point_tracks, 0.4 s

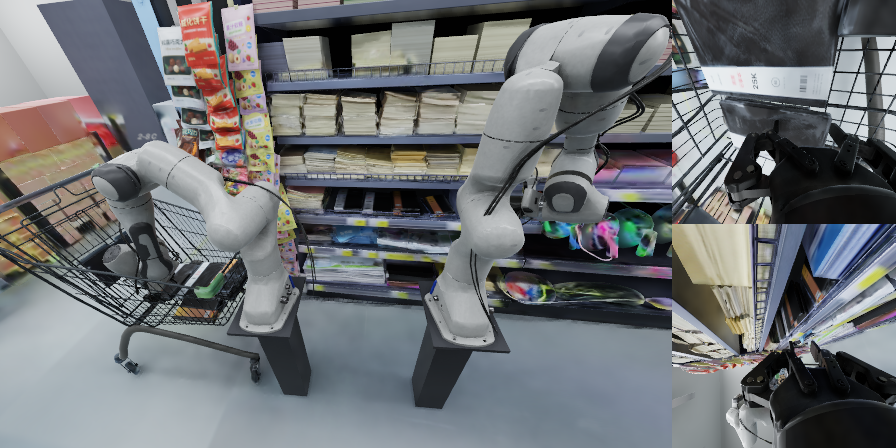R 533 -70 940, -63 -9 77, 29 90 33, 35. L -765 313 1115, 5 61 79, -17 78 -60, 87. Camera 689, -6 -81 -58
0: (509.9, 206.9, 0.847)
1: (472.6, 199.3, 0.931)
2: (474.0, 212.4, 0.949)
10: (153.0, 280.9, 1.020)
11: (163.0, 303.5, 1.083)
12: (176.4, 281.3, 1.147)

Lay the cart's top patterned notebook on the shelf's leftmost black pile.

0: (510.1, 206.9, 0.848)
1: (472.9, 199.3, 0.932)
2: (474.4, 212.4, 0.951)
10: (153.3, 281.1, 1.025)
11: (163.8, 302.7, 1.091)
12: (176.7, 280.4, 1.153)
